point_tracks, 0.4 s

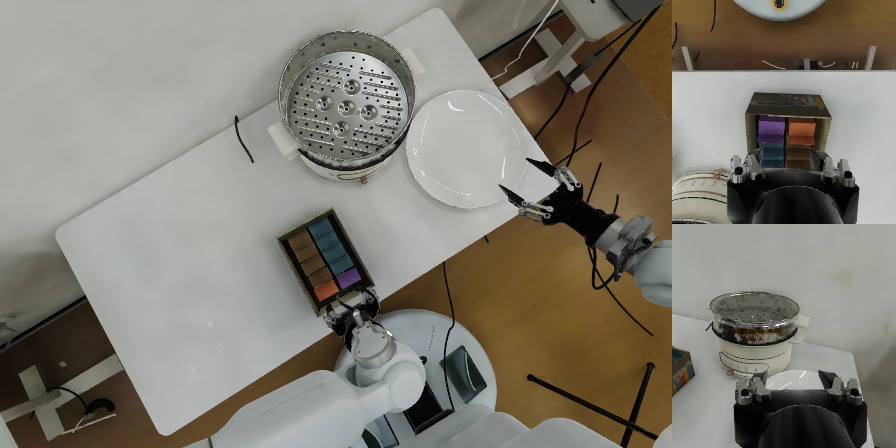R 353 -98 808, -58 -61 54, 71 -70 -3, 71. L 17 151 873, -19 -24 95, -88 48 -5, 68. Camera 1059, -1 -13 -99
0: (571.3, 210.4, 0.743)
1: (499.8, 190.5, 0.809)
2: (533.6, 157.5, 0.807)
10: (357.5, 321.7, 0.759)
11: (325.7, 305.6, 0.871)
12: (362.3, 285.3, 0.876)

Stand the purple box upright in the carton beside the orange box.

0: (571.3, 210.5, 0.743)
1: (499.7, 190.8, 0.809)
2: (533.8, 157.5, 0.807)
10: (350.2, 346.2, 0.707)
11: (317.3, 325.2, 0.819)
12: (356.7, 303.8, 0.823)
